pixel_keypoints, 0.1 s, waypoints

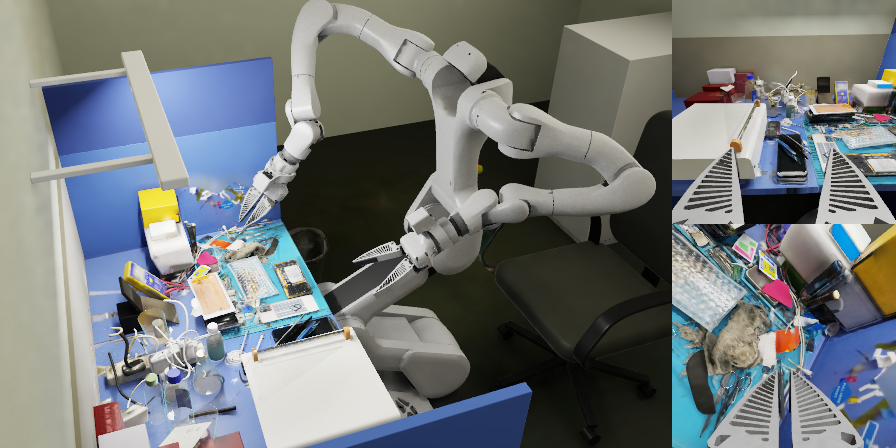R -266 -12 2076, -56 72 41, -74 -66 12, 13. L 76 130 1699, -86 50 -4, -34 -52 78, 119. Camera 1228, 0 -83 -56

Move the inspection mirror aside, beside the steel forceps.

R430454505415506504405492505
